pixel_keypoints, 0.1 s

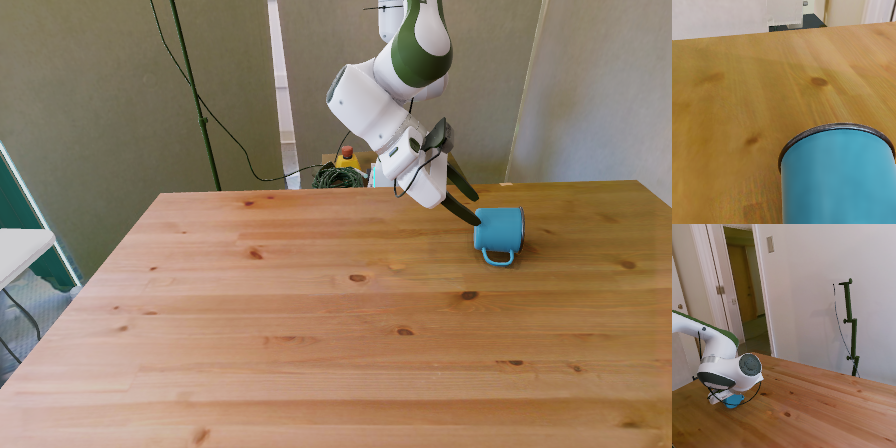R 258 -30 736, 76 62 21, -24 56 -79, 84. Camera 480, -5 -83 -56

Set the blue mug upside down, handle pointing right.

R600434504642473508645521502
